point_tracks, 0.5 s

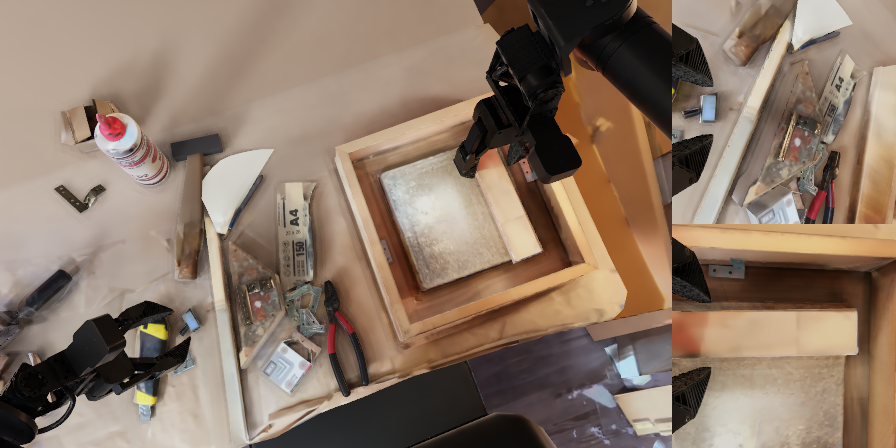R 241 -88 959, 4 41 91, -94 32 -10, 60. L -240 156 923, 53 -21 82, 58 80 -17, 46. Camera 983, 0 -21 -98
0: (505.6, 125.7, 0.850)
1: (512.8, 160.0, 0.963)
2: (466.0, 176.1, 0.955)
10: (111.7, 357.6, 0.825)
11: (189.4, 345.1, 0.918)
12: (166.3, 309.2, 0.929)

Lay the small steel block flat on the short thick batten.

0: (528.9, 104.4, 0.799)
1: (531.8, 143.5, 0.913)
2: (486.3, 158.5, 0.906)
10: (130.9, 349.0, 0.864)
11: (196.2, 325.8, 0.960)
12: (188.9, 314.6, 0.964)
